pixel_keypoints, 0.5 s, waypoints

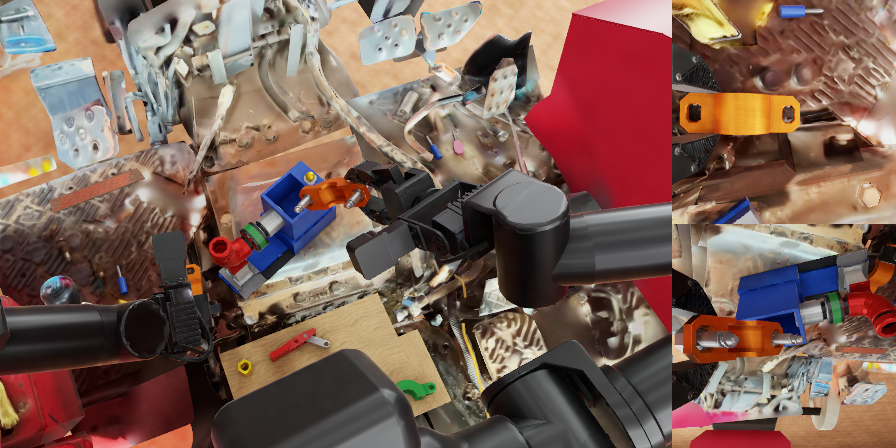R 35 -54 970, -48 -22 85, -34 -84 -42, 38. L -252 159 1160, -11 12 99, 98 -17 13, 38. Camera 1167, 0 -44 -90

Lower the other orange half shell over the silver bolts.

R552542498522552498522533524 L332634420346603425335598428
